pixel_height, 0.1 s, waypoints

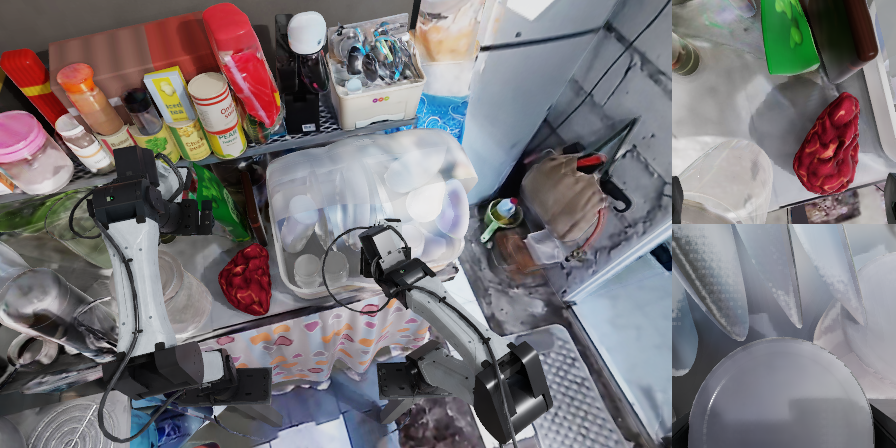R 107 855 434, 2 76 65, 100 0 -2, 68. L -313 684 425, 1 90 43, 100 -2 2, 98. Camera 980, -1 85 52, 100 1 0

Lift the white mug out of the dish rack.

R385254143500499499459 L187222296
